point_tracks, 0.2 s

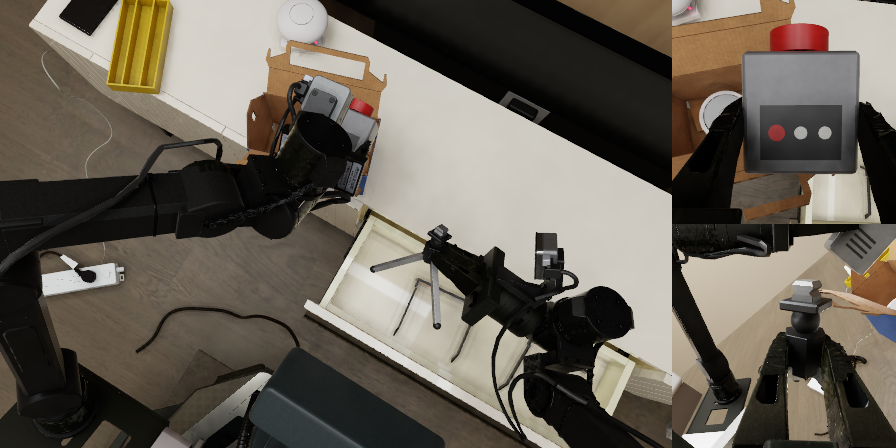R 126 35 611, -82 -57 -3, 33 -52 79, 22. L 9 -113 635, 38 -53 76, 89 42 -16, 64. Camera 869, 0 -18 -98
0: (514.6, 306.7, 0.615)
1: (434.1, 262.1, 0.595)
2: (439.8, 243.1, 0.628)
10: (302.7, 179.1, 0.544)
11: (372.4, 149.5, 0.628)
12: (314.4, 124.3, 0.641)

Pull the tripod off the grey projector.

0: (520.6, 303.3, 0.600)
1: (441.2, 253.0, 0.580)
2: (442.8, 241.7, 0.604)
10: (315.3, 163.9, 0.552)
11: (369.9, 133.3, 0.643)
12: (320.5, 116.4, 0.651)
